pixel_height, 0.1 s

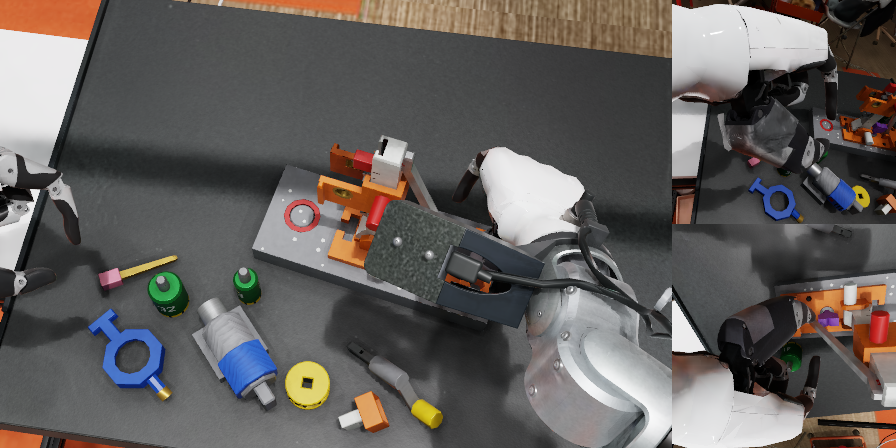R 94 615 273, -38 91 15, 27 -5 96, 42, tips 11 76 184, 0 133 184, -11 82 116, -28 85 117, -46 87 119. L -193 546 216, 71 65 -25, -51 24 -83, 24, tips 6 -83 183, -4 -124 180, -16 -84 118, -33 -83 117, -51 -87 118. Camera 765, 0 91 41, 100 0 0

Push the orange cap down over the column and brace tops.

R434272132497485483509t500501500i500499500 L061257220500500500504t500499500i500501500m500500500
